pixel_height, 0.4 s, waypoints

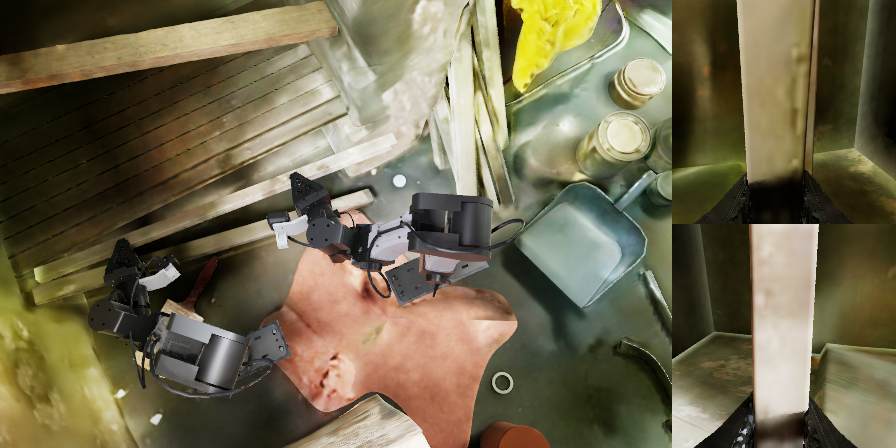R -81 1202 382, -51 21 83, -9 -98 19, 21. L -423 1205 245, -29 22 93, 9 98 -20, 21. Camera 1513, 0 97 23, 100 0 0

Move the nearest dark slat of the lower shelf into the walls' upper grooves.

R290151472517504499480 L091222472516504499480
